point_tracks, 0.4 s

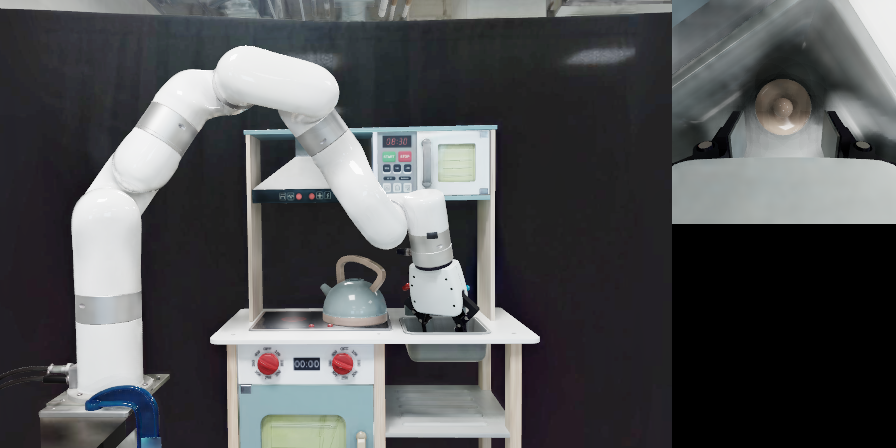R 214 221 1107, 19 94 29, 81 1 -59, 59. Camera 248, -1 -100 -4
0: (436.5, 281.0, 1.073)
1: (427.1, 333.9, 1.131)
2: (464.2, 339.3, 1.084)

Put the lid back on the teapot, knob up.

0: (436.4, 282.9, 1.074)
1: (426.7, 335.6, 1.132)
2: (464.4, 341.2, 1.084)
